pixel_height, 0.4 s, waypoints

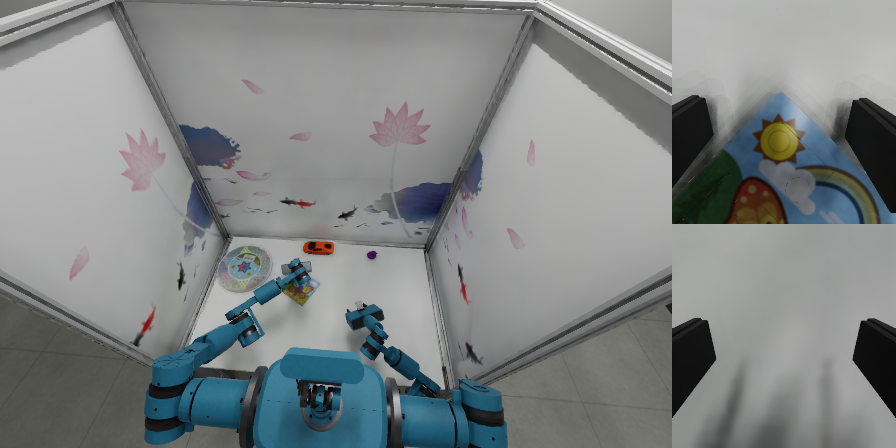R 112 1208 517, -21 76 62, 94 -1 33, 72. L -183 1272 754, -6 90 42, 99 0 15, 72. Camera 1294, 1 76 65, 100 -1 0

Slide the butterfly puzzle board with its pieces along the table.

R357309086 L298273017500500500500
